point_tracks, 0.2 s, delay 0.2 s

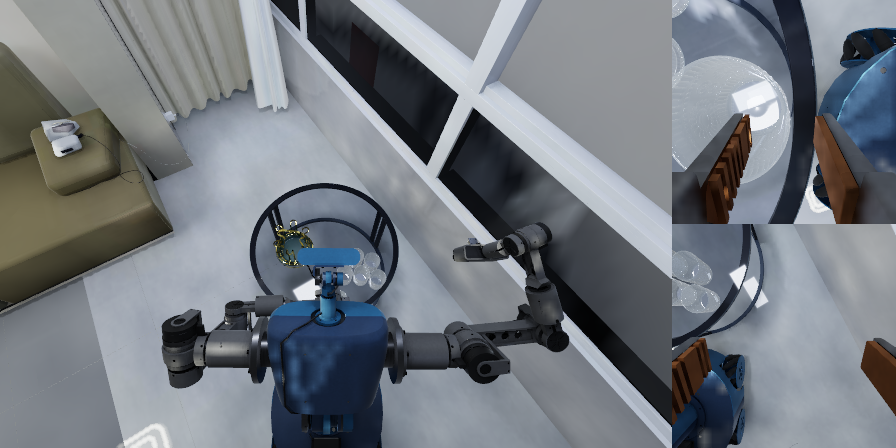R 459 116 1090, -2 21 98, 100 -1 2, 68. L 19 358 1367, 23 38 90, 17 89 -42, 29. Camera 1500, 2 -47 -88
0: (481.9, 253.0, 0.973)
1: (453.2, 257.0, 1.089)
2: (477.9, 256.6, 1.091)
10: (334.0, 300.5, 1.259)
11: (341.3, 310.3, 1.356)
12: (339.4, 299.3, 1.377)

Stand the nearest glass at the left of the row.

0: (481.9, 253.1, 0.973)
1: (453.2, 257.1, 1.089)
2: (477.8, 256.7, 1.091)
10: (334.0, 303.5, 1.295)
11: (341.3, 312.6, 1.393)
12: (339.4, 302.2, 1.413)
